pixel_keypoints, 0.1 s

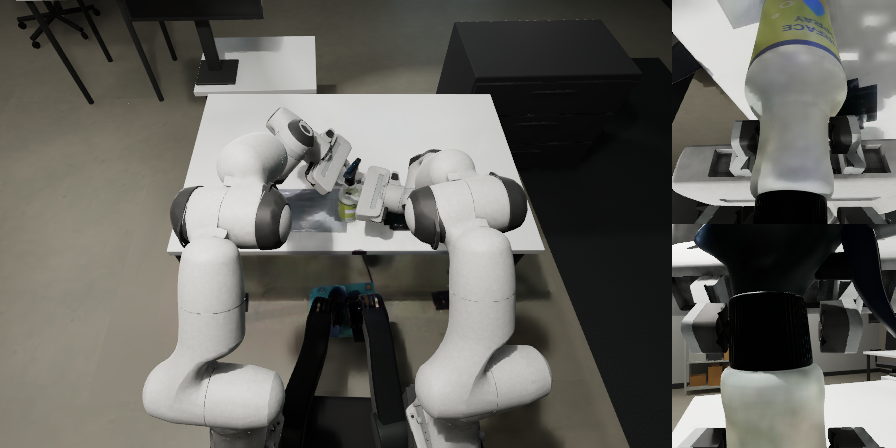R 47 -110 1247, -96 -22 14, 26 -80 54, 43. L 36 -140 1204, 74 57 37, 34 -78 53, 42. Camera 1122, 1 -56 -83

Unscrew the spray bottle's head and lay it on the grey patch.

R552460500514451509515445491 L483394499515423497509442501
